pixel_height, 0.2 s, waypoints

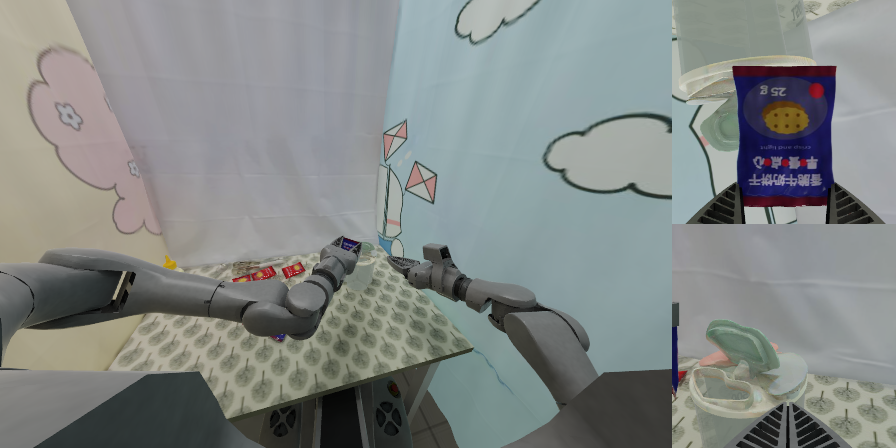R 205 411 544, -47 29 83, 87 0 49, 0. L 59 350 556, 34 12 93, -92 -15 36, 56. Base. Camera 588, 1 45 89, 100 -2 0

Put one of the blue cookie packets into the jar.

R390259177500500500500 L357234266509486487498 B500500500
